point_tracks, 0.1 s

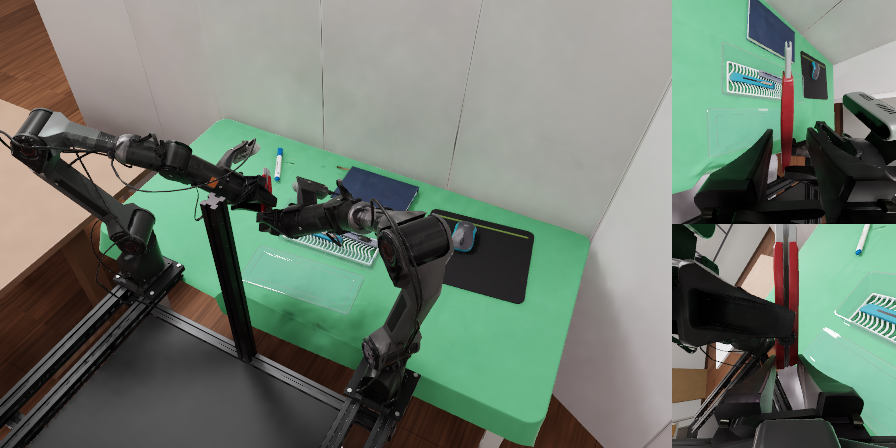R -145 6 1183, -71 12 69, 70 16 69, 26. L -156 -46 1196, 71 35 61, 69 -23 -68, 40. Camera 1054, 0 -69 -72
0: (306.4, 220.1, 1.100)
1: (261.2, 225.2, 1.167)
2: (277.6, 228.4, 1.199)
10: (219.5, 181.8, 1.123)
11: (273.6, 199.7, 1.176)
12: (257.3, 206.7, 1.216)

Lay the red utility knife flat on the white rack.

0: (307.6, 220.0, 1.102)
1: (265.0, 226.3, 1.174)
2: (276.7, 228.2, 1.197)
10: (203.4, 174.1, 1.100)
11: (259.3, 192.9, 1.153)
12: (242.8, 200.3, 1.194)
